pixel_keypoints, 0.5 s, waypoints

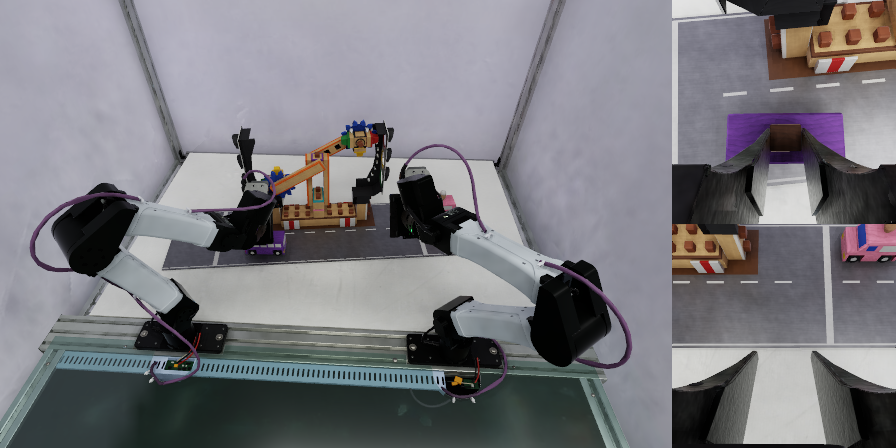R 170 0 969, -4 -21 98, 100 -5 3, 48. L -195 19 1059, 3 -23 97, 100 1 -3, 26. Camera 819, -1 -73 -69

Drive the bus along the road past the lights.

R581518500556501500582499500 L460528504467510504459510502
